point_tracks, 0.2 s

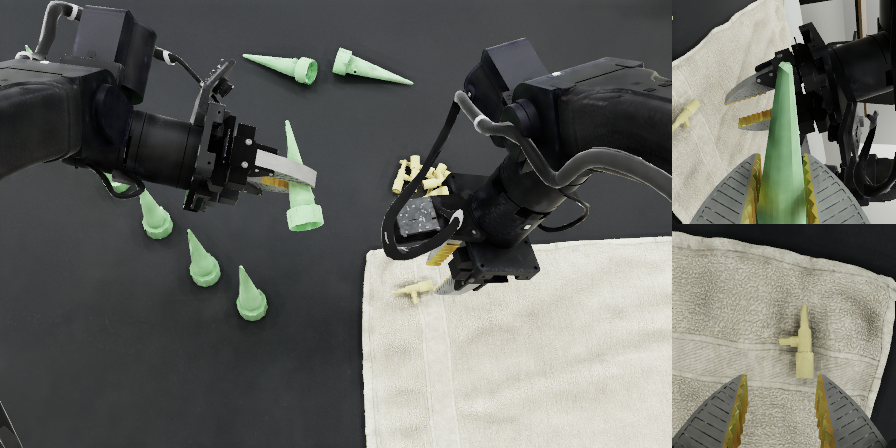R 103 47 710, -36 55 75, -18 -84 52, 27. L -34 -39 650, 95 21 24, 29 -28 -91, 17. Camera 716, -2 -48 -88
0: (509.5, 202.7, 0.620)
1: (448.6, 294.3, 0.698)
2: (436.1, 252.3, 0.722)
10: (161.4, 148.2, 0.621)
11: (302.6, 172.3, 0.633)
12: (292.5, 186.4, 0.667)

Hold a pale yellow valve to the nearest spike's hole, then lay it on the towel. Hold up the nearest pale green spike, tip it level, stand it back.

0: (510.8, 189.8, 0.609)
1: (446.3, 280.8, 0.690)
2: (433.9, 237.4, 0.712)
10: (161.0, 149.6, 0.620)
11: (300.5, 174.2, 0.640)
12: (294.5, 187.4, 0.656)
